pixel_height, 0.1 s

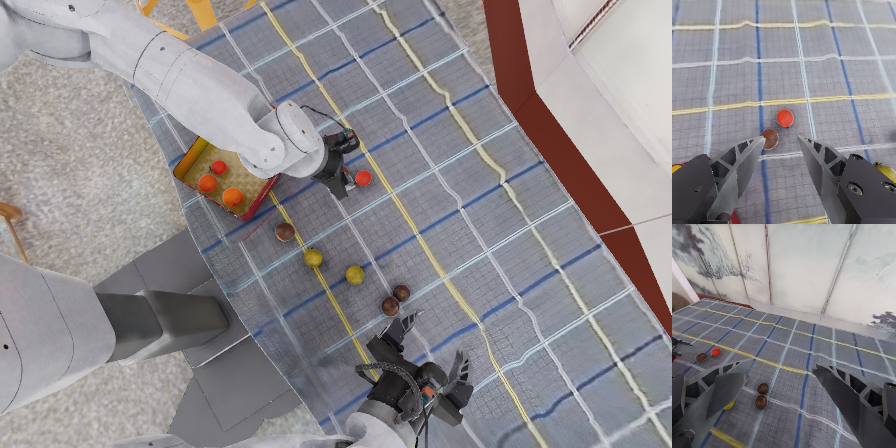R 146 632 -38, 56 56 61, 74 0 -68, 79. L 14 794 269, 40 91 13, 42 -5 -91, 42. Camera 878, 0 98 20, 100 0 0

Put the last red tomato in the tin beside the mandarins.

L348173078500500500501
